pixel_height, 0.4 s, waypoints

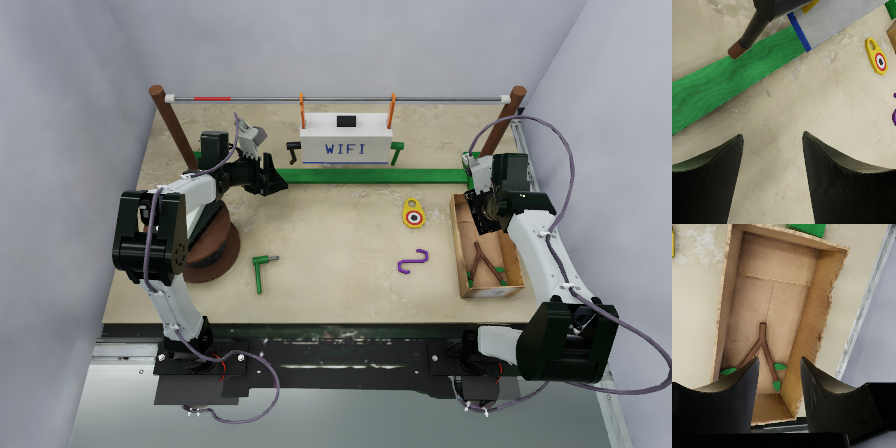R 361 824 456, 13 85 52, 93 -29 23, 37. L -144 874 595, 72 49 48, 69 -45 -57, 55. Camera 957, 1 88 48, 100 -1 0

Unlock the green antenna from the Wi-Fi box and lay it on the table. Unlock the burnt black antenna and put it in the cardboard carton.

R464204131520464526496 L278165085521520486499
